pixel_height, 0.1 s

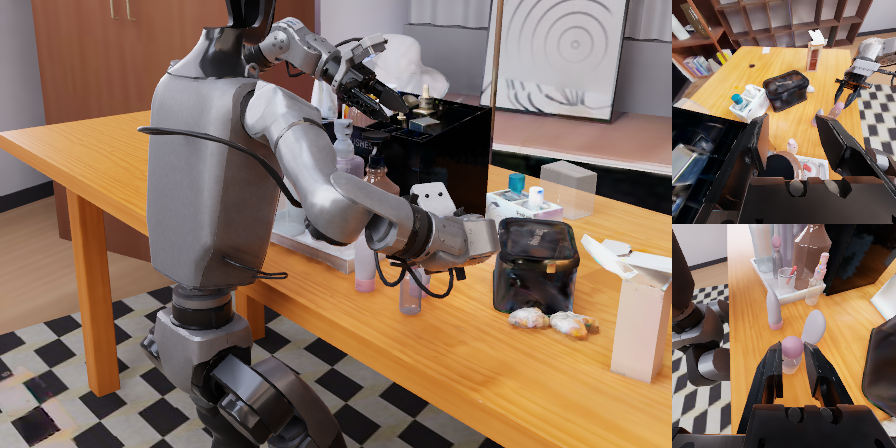R 112 442 1067, -32 48 82, 93 -1 37, 23. L 92 279 1270, 75 45 -48, -57 8 -82, 50. Camera 530, 0 35 94, 100 -1 0

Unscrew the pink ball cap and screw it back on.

R412258087499500501492 L393112252500500500500
